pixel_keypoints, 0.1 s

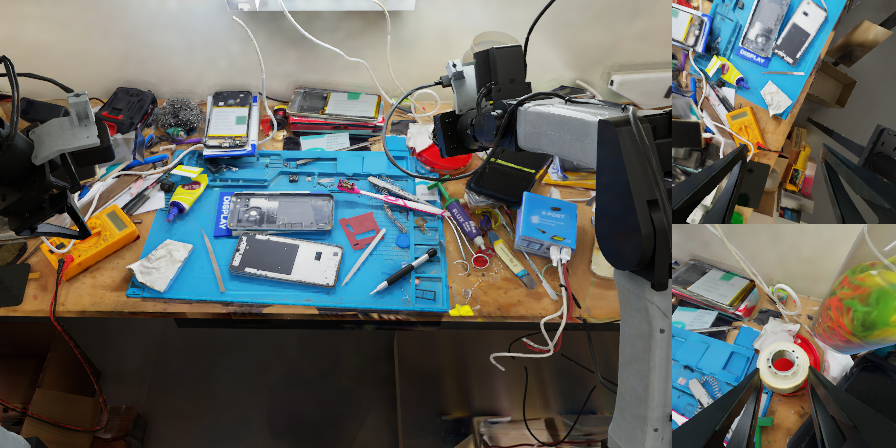R 186 -148 920, -22 -9 97, 95 -23 19, 48. L -311 -21 670, 33 48 81, 40 71 -58, 77. Camera 703, -1 -62 -78

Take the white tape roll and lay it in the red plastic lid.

R648373520600384520631374516 L159387502245522500234434504
